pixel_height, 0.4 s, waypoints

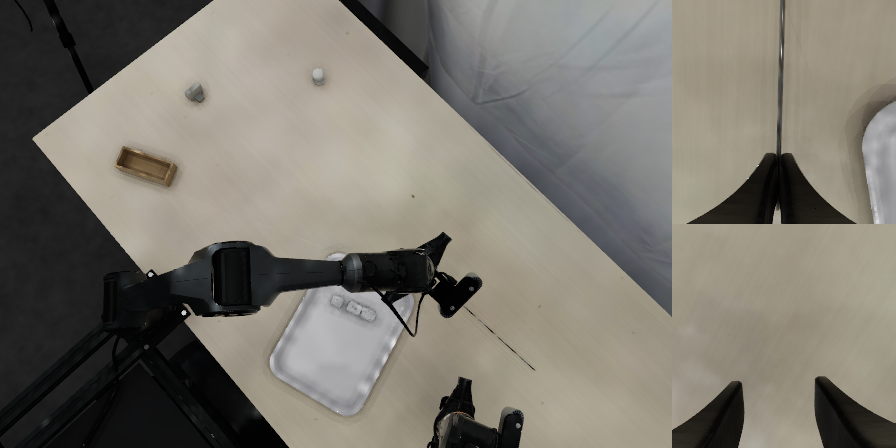R 197 926 -140, 10 99 -3, -28 0 -96, 39. L 165 952 133, 31 94 15, -65 33 -68, 1. Camera 1023, 0 97 23, 100 0 0

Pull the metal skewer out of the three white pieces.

R450424096500500500501 L436275049503502499499
